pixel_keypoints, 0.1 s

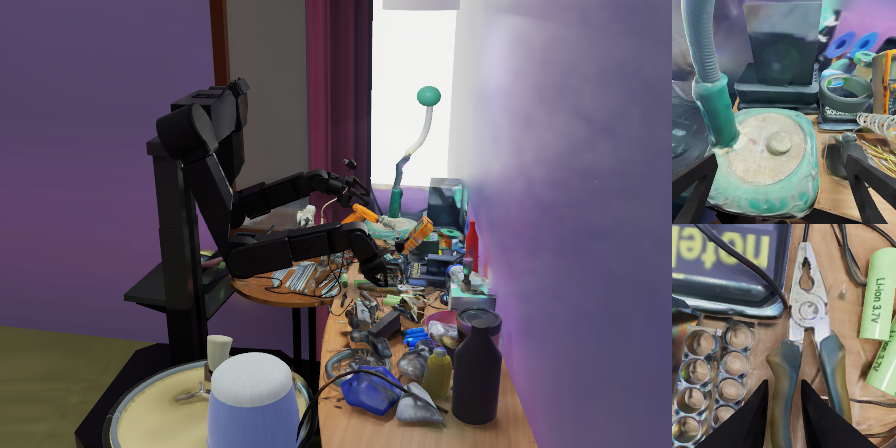R 136 171 1848, 45 84 30, -1 34 -94, 25. L 99 -85 2164, 93 36 4, -10 36 -93, 99. Camera 810, 0 -94 -34

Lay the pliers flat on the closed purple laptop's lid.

R529522494547573489548577501 L496443500
